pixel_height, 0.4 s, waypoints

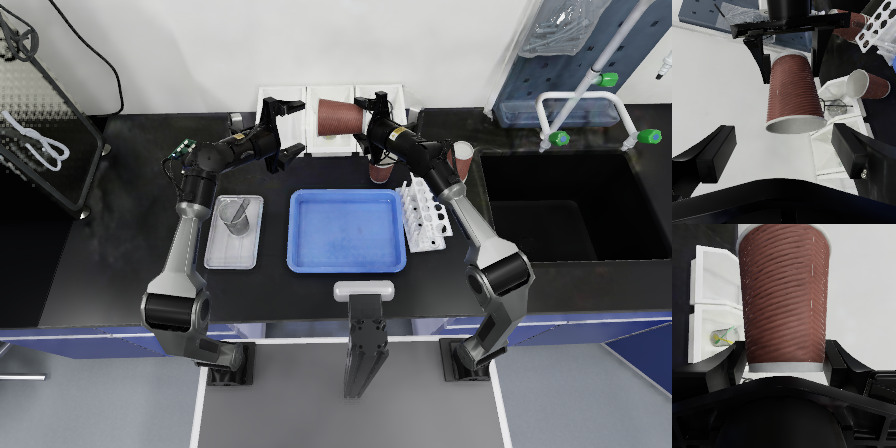R 53 673 625, -56 34 76, 3 -90 43, 66. L -82 624 555, 70 29 65, -7 93 -35, 85. Camera 1047, 0 89 46, 100 0 0

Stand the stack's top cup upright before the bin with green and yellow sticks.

R359118377502500501498 L310128404492506494501
